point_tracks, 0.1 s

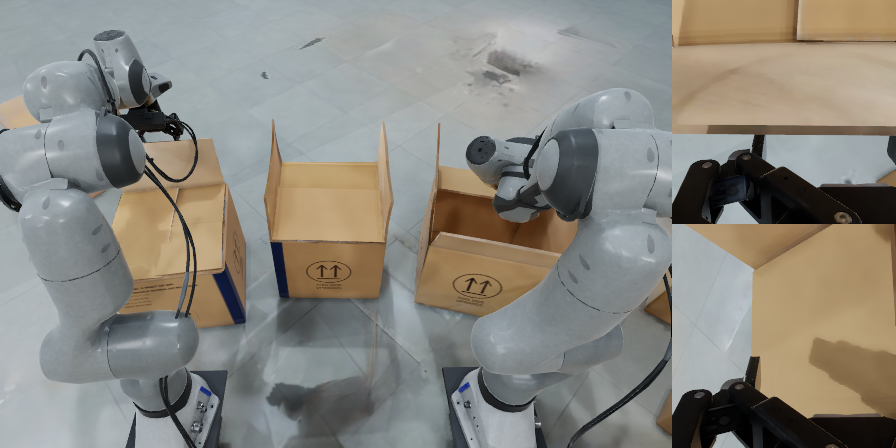R 508 -104 1177, 55 18 82, -19 98 -9, 88. L -510 -230 1189, -1 57 82, -99 10 -8, 88. Camera 1214, 0 -64 -77
0: (501.7, 177.0, 1.079)
1: (513.5, 170.4, 1.182)
2: (507.8, 206.3, 1.173)
10: (147.1, 113.3, 1.090)
11: (143.7, 147.4, 1.184)
12: (181.2, 144.3, 1.193)

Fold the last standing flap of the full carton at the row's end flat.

0: (504.8, 165.9, 1.067)
1: (516.3, 160.1, 1.169)
2: (510.3, 196.3, 1.161)
10: (146.3, 119.3, 1.080)
11: (142.7, 153.3, 1.174)
12: (180.7, 150.2, 1.183)
